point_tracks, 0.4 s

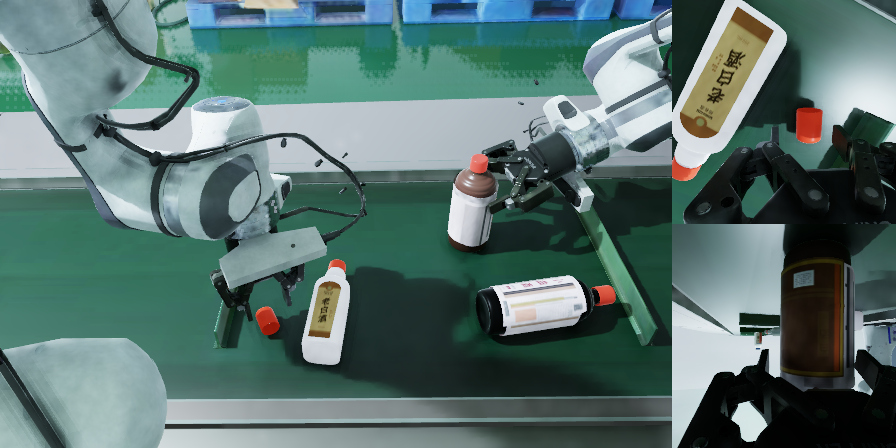R 241 -52 957, -89 44 9, 24 64 -73, 88. L -105 128 869, 10 79 61, -91 32 -27, 59. Camera 702, -4 -75 -66
0: (541.6, 162.1, 0.946)
1: (463.7, 175.3, 0.996)
2: (490.5, 213.3, 0.917)
10: (253.9, 247.5, 0.796)
11: (244.1, 315.8, 0.858)
12: (291.7, 297.6, 0.879)

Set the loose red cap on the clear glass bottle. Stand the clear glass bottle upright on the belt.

0: (570.2, 106.8, 0.885)
1: (494.2, 138.0, 0.965)
2: (520.9, 173.1, 0.883)
10: (144.1, 219.3, 0.770)
11: (139.2, 295.8, 0.824)
12: (194.5, 273.4, 0.855)
